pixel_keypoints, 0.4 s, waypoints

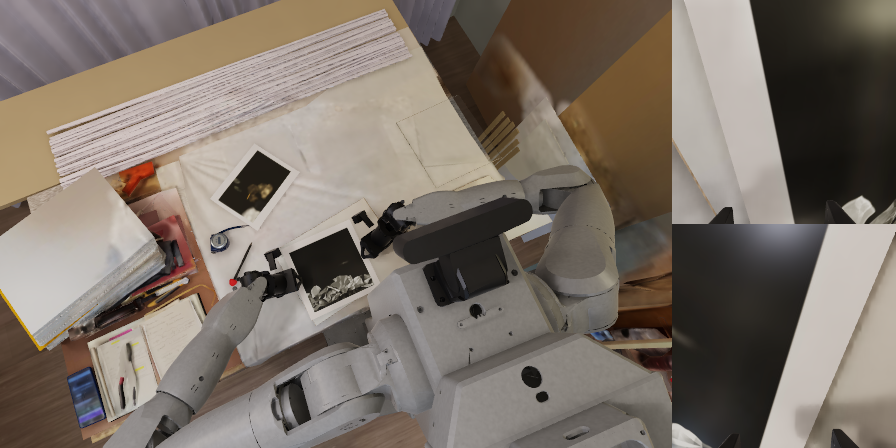R 99 90 1213, -35 52 78, 68 -43 59, 33. L -126 181 1186, 43 9 90, 86 -33 -38, 33. Camera 1228, 1 -26 -97

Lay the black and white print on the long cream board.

R548515508527548509535539504 L440589508468583508457589505
